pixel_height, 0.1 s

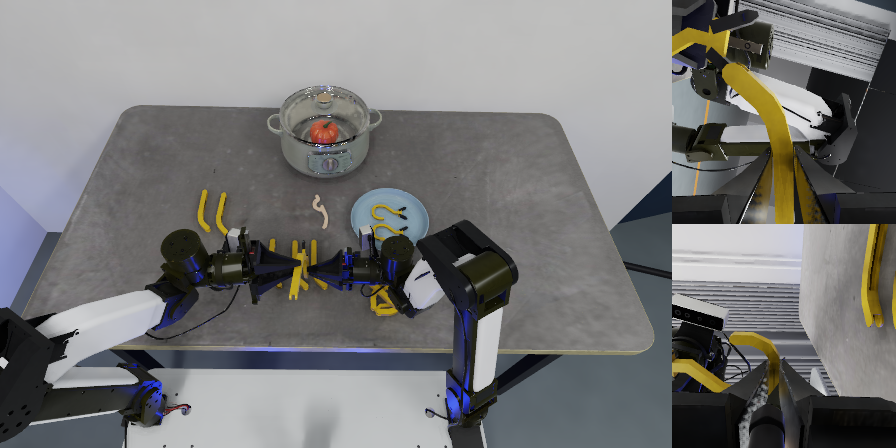R -39 746 399, -100 5 3, 5 100 -1, 6. L -63 625 342, 100 0 5, -2 -96 28, 12. Camera 852, 1 82 57, 100 -2 0

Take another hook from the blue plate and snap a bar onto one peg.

R311272108500500500494 L295268216499500500488
